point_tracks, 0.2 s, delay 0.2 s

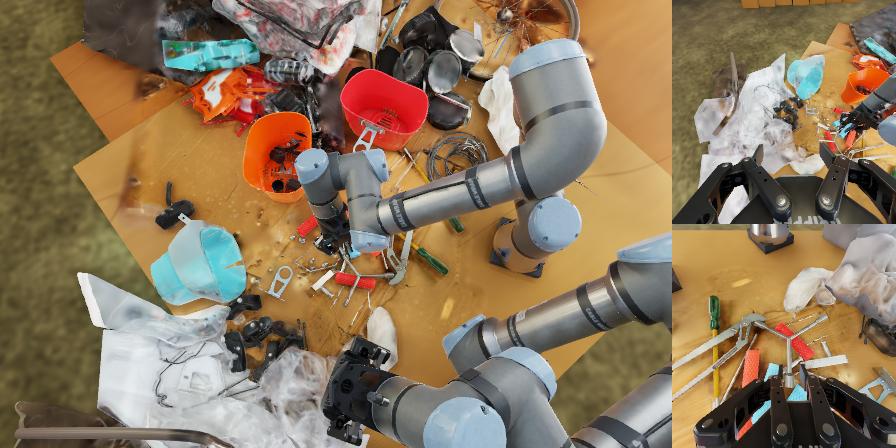R 23 72 1165, 24 65 72, -82 54 -21, 30. L 1 261 734, -46 12 88, 36 -88 30, 88. Camera 1213, 0 -31 -95
0: (333.3, 221.2, 1.079)
1: (352.2, 245.9, 1.171)
2: (337.0, 256.3, 1.160)
10: (375.1, 397.4, 0.628)
11: (347.9, 349.4, 0.750)
12: (324.5, 413.4, 0.718)

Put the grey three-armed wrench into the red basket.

0: (336.9, 230.5, 1.105)
1: (355.3, 253.9, 1.197)
2: (340.3, 264.1, 1.186)
